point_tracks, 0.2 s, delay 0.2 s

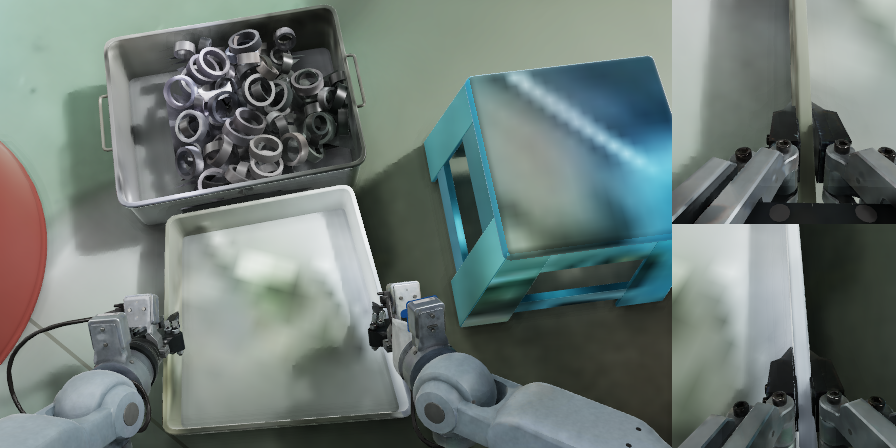R 63 125 1190, -26 -26 93, 96 -16 23, 7. L -248 141 1185, 10 -26 96, 99 -11 -13, 7. Camera 1195, 0 -36 -93
0: (403.8, 335.8, 1.078)
1: (368.9, 306.9, 1.187)
2: (385.3, 303.7, 1.193)
10: (147.9, 348.4, 1.069)
11: (182.4, 315.0, 1.183)
12: (165.3, 316.7, 1.186)

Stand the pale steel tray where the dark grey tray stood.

0: (399.6, 339.7, 1.098)
1: (367.5, 311.1, 1.208)
2: (379.7, 308.8, 1.212)
10: (148.2, 349.4, 1.088)
11: (179.3, 316.4, 1.202)
12: (167.0, 317.7, 1.204)
